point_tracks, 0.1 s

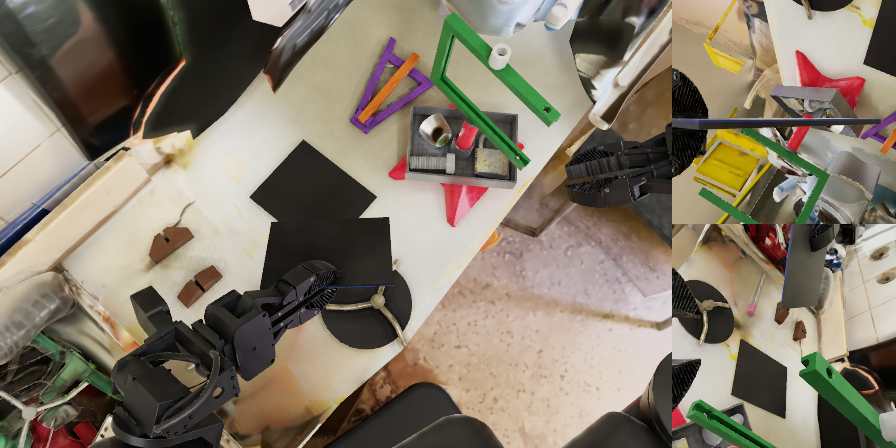R 301 -54 869, -89 18 43, 15 -76 64, 28. L -10 63 821, 72 -45 53, -7 -81 -59, 4. Camera 1040, 0 -31 -95
0: (682.2, 160.0, 0.817)
1: (578.3, 195.3, 0.853)
2: (575.6, 167.5, 0.884)
10: (247.6, 330.5, 0.758)
11: (326.8, 269.1, 0.814)
12: (328.4, 284.6, 0.828)

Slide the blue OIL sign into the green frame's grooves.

0: (689.2, 167.2, 0.796)
1: (582.6, 203.0, 0.843)
2: (580.5, 172.4, 0.866)
10: (247.5, 330.5, 0.758)
11: (326.8, 270.5, 0.815)
12: (328.1, 283.3, 0.827)
